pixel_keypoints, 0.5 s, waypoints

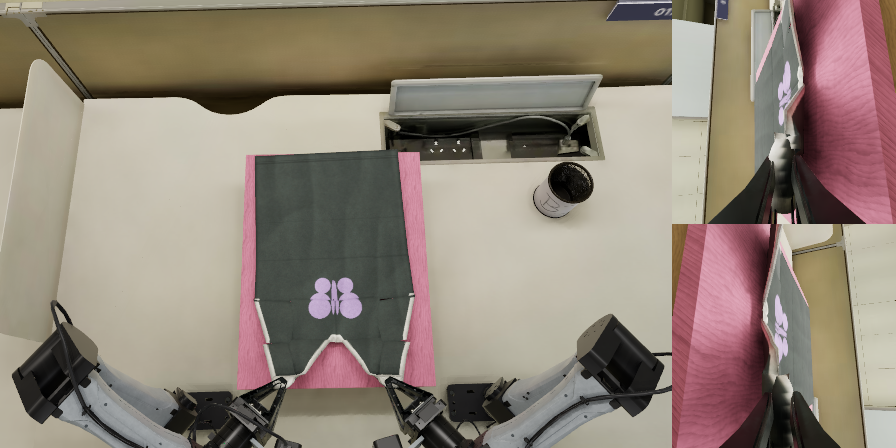R 96 277 918, -65 -61 45, -2 -58 -81, 11. L -95 277 915, 62 -63 46, -1 58 81, 11. Camera 1126, 0 -31 -95

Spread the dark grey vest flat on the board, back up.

R608826500554751509556735489 L394830500445751510443734490
